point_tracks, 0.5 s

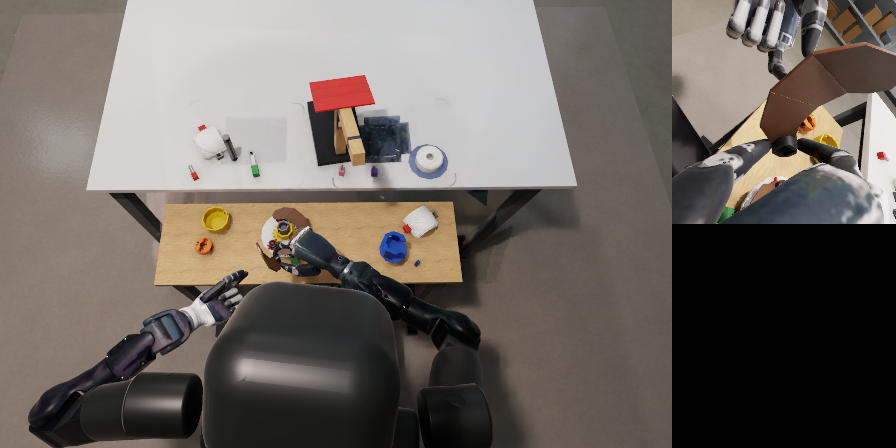R -139 83 1056, -86 23 45, -40 -85 -33, 19, tips -1 92 167, 6 135 172, -6 102 117, -26 105 118, -44 107 116. L -211 112 1030, 73 -67 14, 0 21 98, 27, tips -6 81 181, -5 131 185, 9 98 122, 27 101 123, 45 104 119. Camera 1085, 0 -37 -93
0: (320.4, 248.9, 1.003)
1: (280.9, 265.9, 1.063)
2: (273.7, 252.4, 1.050)
3: (-0.001, 0.092, 0.167)
4: (0.006, 0.135, 0.172)
5: (-0.006, 0.102, 0.117)
6: (-0.026, 0.105, 0.118)
7: (-0.044, 0.107, 0.116)
10: (204.0, 308.9, 1.013)
11: (246.3, 273.9, 1.053)
12: (242.2, 271.7, 1.007)
13: (-0.006, 0.081, 0.181)
14: (-0.005, 0.131, 0.185)
15: (0.009, 0.098, 0.122)
16: (0.027, 0.101, 0.123)
17: (0.045, 0.104, 0.119)

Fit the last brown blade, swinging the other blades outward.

0: (320.4, 248.9, 1.002)
1: (279.2, 262.6, 1.060)
2: (275.5, 255.6, 1.053)
3: (-0.001, 0.092, 0.168)
10: (219.4, 306.0, 1.033)
11: (263.2, 274.9, 1.072)
12: (256.0, 268.8, 1.024)
